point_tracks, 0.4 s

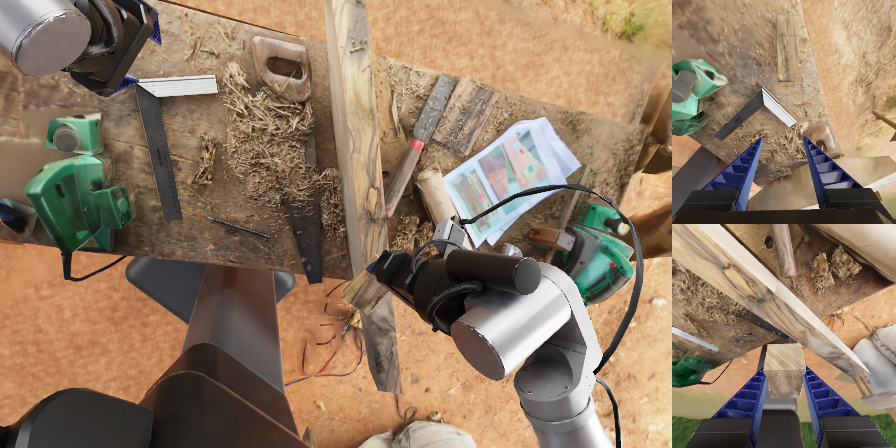R 75 87 659, -36 -8 93, 74 59 33, 46. L -276 -237 568, -10 -23 97, 58 -80 -13, 62. Camera 811, 19 30 -94
0: (420.7, 293.8, 0.548)
1: (366.6, 265.0, 0.648)
2: (394.2, 286.7, 0.670)
10: (104.5, 41.0, 0.451)
11: (158.4, 34.4, 0.562)
12: (129.1, 83.3, 0.573)

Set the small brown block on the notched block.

0: (406.7, 273.2, 0.536)
1: (358.6, 235.8, 0.632)
2: (366.3, 264.3, 0.650)
10: (160.6, 94.6, 0.434)
11: (209.1, 79.7, 0.545)
12: (177.1, 128.8, 0.556)
